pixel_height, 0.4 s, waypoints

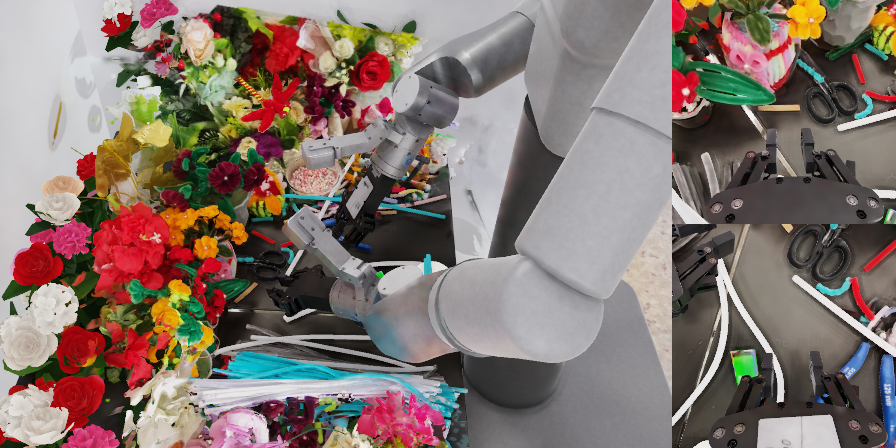R 13 837 786, -48 84 -25, -29 12 95, 30. L -79 842 689, -69 49 53, 60 0 80, 20. Camera 903, 0 72 70, 100 -1 0

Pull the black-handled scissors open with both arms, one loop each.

R290228050501503544499 L280286061500500500501
